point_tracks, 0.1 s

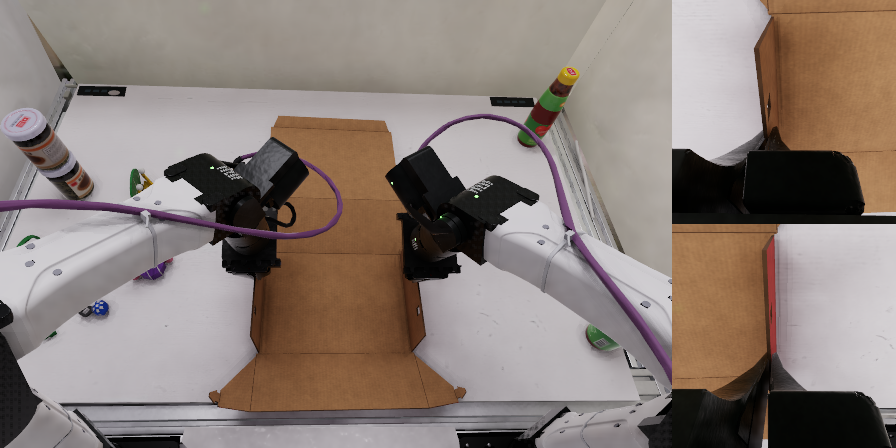R 128 78 663, -5 20 98, 100 0 5, 2. L -124 73 652, -5 26 96, 100 0 5, 2. Camera 702, 4 -51 -86
0: (437.7, 264.9, 0.545)
1: (409.1, 272.8, 0.662)
2: (422.9, 272.6, 0.663)
10: (245.0, 256.2, 0.537)
11: (264.4, 270.1, 0.653)
12: (250.0, 270.2, 0.652)

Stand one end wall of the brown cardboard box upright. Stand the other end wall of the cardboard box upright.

0: (424.6, 267.6, 0.549)
1: (403.6, 278.0, 0.666)
2: (416.0, 277.9, 0.666)
10: (237.7, 258.7, 0.545)
11: (256.4, 272.8, 0.661)
12: (243.7, 272.6, 0.660)
